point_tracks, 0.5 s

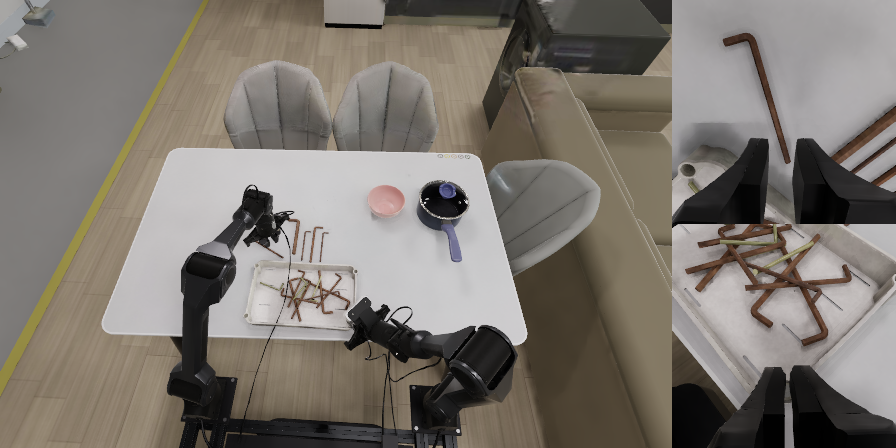R 50 271 1013, -48 -1 88, 72 -58 39, 2. L -209 55 1146, 0 52 86, 77 -55 33, 15. Camera 1045, 0 -56 -83
0: (378.6, 331.7, 0.908)
1: (351.0, 322.8, 1.009)
2: (356.4, 317.5, 1.017)
10: (264.3, 221.5, 1.043)
11: (275.1, 238.0, 1.152)
12: (265.9, 244.3, 1.140)

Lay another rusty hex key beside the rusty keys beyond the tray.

0: (378.7, 331.9, 0.908)
1: (351.2, 323.4, 1.010)
2: (356.8, 318.0, 1.018)
10: (276.5, 227.8, 1.031)
11: (282.9, 242.3, 1.143)
12: (275.8, 250.7, 1.126)
